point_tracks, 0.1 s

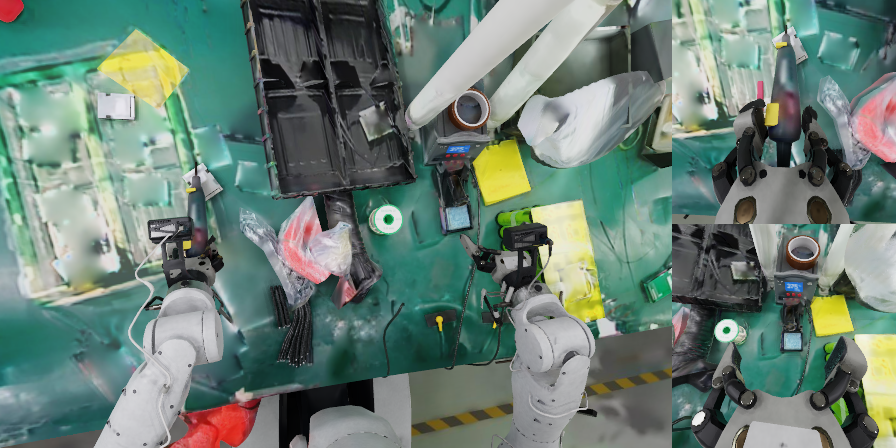R 311 10 826, -21 -78 59, 98 -16 14, 120. L -275 41 805, -22 -54 81, 98 -14 17, 48. Camera 965, 16 -2 -99
0: (518.3, 279.9, 0.755)
1: (457.6, 234.4, 0.816)
2: (521.7, 223.3, 0.836)
10: (191.9, 284.9, 0.707)
11: (213.9, 242.2, 0.811)
12: (178.2, 247.2, 0.799)

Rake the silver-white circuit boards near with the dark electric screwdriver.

10: (190.1, 281.9, 0.698)
11: (201.2, 241.0, 0.798)
12: (188.1, 242.8, 0.794)
